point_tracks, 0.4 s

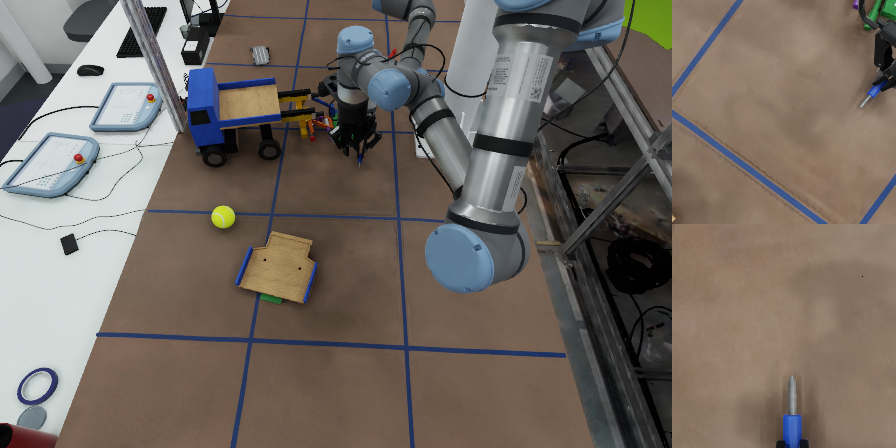R 85 -240 1350, -3 76 64, -99 -9 6, 12. L 40 -205 1069, 1 58 82, 83 -46 32, 32. Camera 998, 0 -57 -82
0: (363.2, 121.8, 1.273)
1: (365.3, 154.7, 1.349)
2: (355.9, 154.0, 1.351)
10: (352.1, 113.1, 0.971)
11: (358.6, 144.9, 1.077)
12: (343.0, 152.5, 1.060)

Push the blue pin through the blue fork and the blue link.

0: (359.5, 95.2, 1.273)
1: (360.6, 129.2, 1.351)
2: (354.7, 129.0, 1.351)
10: (352.1, 113.1, 0.970)
11: (358.7, 144.8, 1.077)
12: (343.0, 152.5, 1.060)
